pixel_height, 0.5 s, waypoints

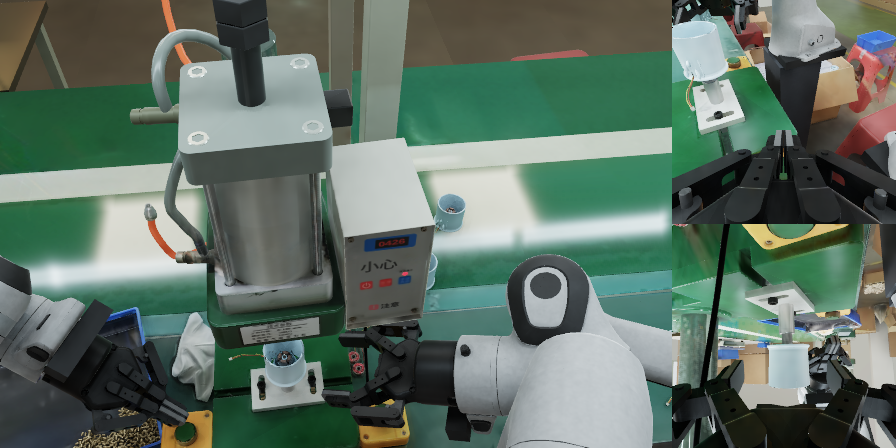R 5 689 371, -91 34 23, -26 -2 -97, 74. L -207 722 325, 80 53 -26, -31 0 -95, 1. Camera 844, 0 75 67, 100 0 0

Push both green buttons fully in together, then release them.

R391367125499516490499 L171413122501500501499
